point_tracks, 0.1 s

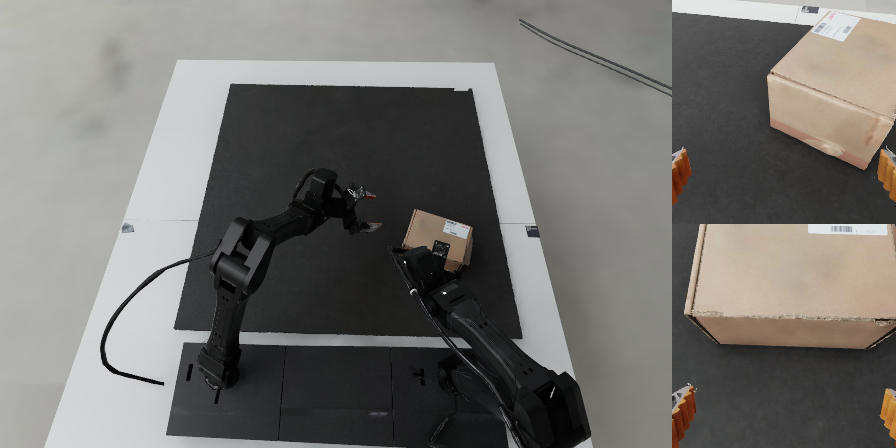R 244 115 934, 24 -19 95, 94 29 -18, 90. L 109 -38 1024, 93 6 35, 13 87 -48, 90. Camera 1024, -2 -47 -88
0: (430.1, 284.4, 0.820)
1: (409.2, 261.7, 0.944)
2: (450.8, 275.0, 0.924)
10: (334.8, 207.6, 0.981)
11: (377.7, 227.5, 0.997)
12: (370.7, 194.9, 1.050)

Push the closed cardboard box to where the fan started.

done
